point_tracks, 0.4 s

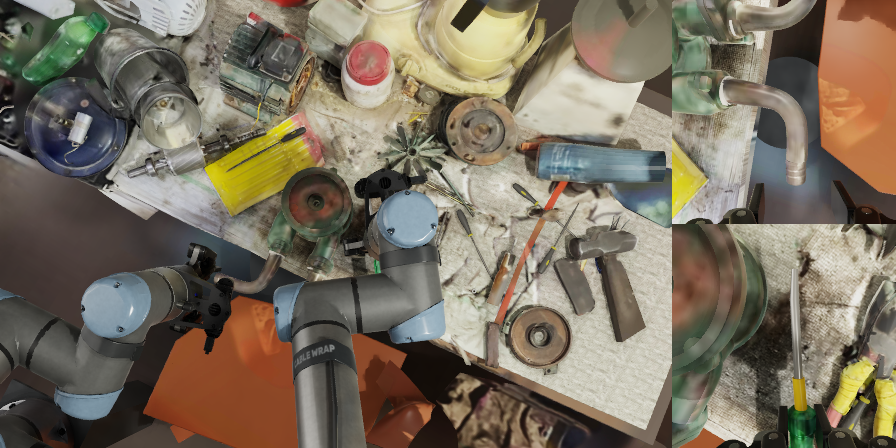R 72 43 1214, -7 16 98, 99 -12 9, 21. L -206 98 1172, 22 -1 98, -25 97 6, 50. Camera 1278, 0 -15 -99
0: (388.3, 238.8, 1.095)
1: (366.7, 250.5, 1.212)
2: (390.4, 247.5, 1.215)
10: (179.1, 290.7, 1.055)
11: (205.4, 303.9, 1.174)
12: (215.6, 263.2, 1.170)

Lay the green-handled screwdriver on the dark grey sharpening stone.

0: (461.9, 231.1, 1.095)
1: (440.5, 244.5, 1.212)
2: (451.8, 241.3, 1.214)
10: (179.1, 290.6, 1.055)
11: (205.3, 303.9, 1.174)
12: (215.7, 262.9, 1.170)
